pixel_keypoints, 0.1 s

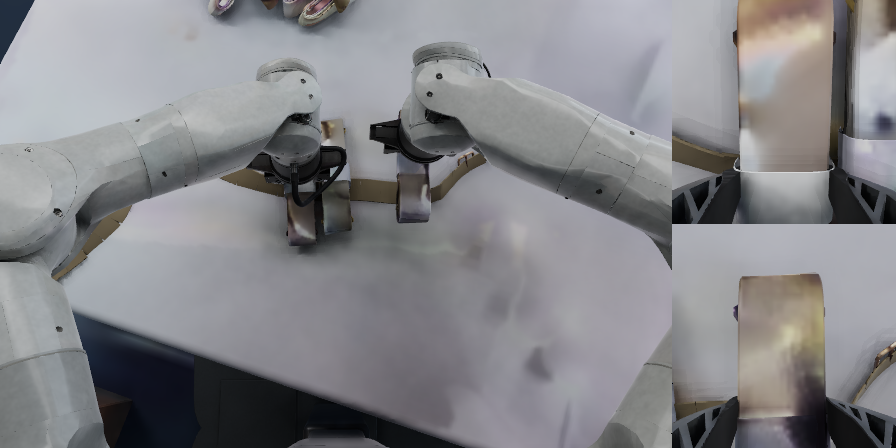R 121 -110 814, 1 7 100, 100 4 -1, 45. L -61 -70 876, 0 25 97, 100 -6 1, 43. Camera 869, 0 -24 -97

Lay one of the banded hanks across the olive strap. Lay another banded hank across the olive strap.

R591366500571393500585394500 L458396502486435502441439502
